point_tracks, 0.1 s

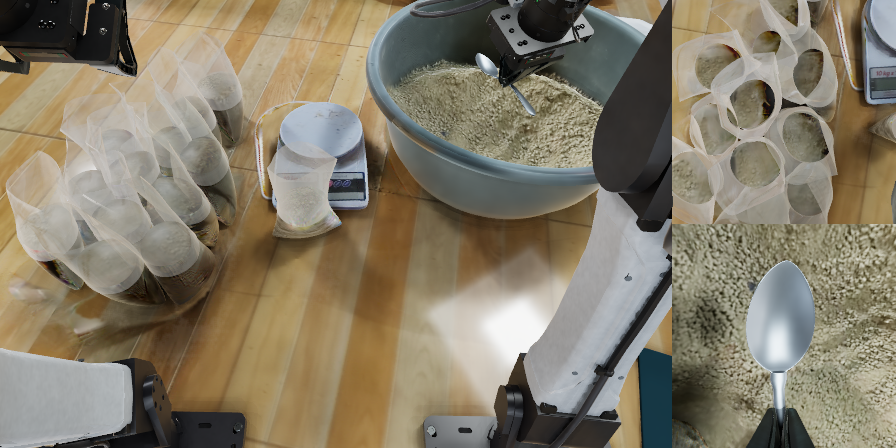R 222 -192 568, -7 35 93, 93 -32 19, 5. L -240 -148 400, 0 14 99, 100 4 -1, 98. Camera 545, -1 -58 -81
0: (558.6, -1.9, 0.456)
1: (499.8, 77.7, 0.566)
2: (516.3, 72.8, 0.571)
10: (-40.4, -34.0, 0.281)
11: (136.5, 63.0, 0.400)
12: (7.2, 58.7, 0.401)

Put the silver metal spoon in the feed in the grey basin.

0: (544.6, 33.2, 0.502)
1: (493.5, 97.2, 0.614)
2: (506.6, 95.0, 0.617)
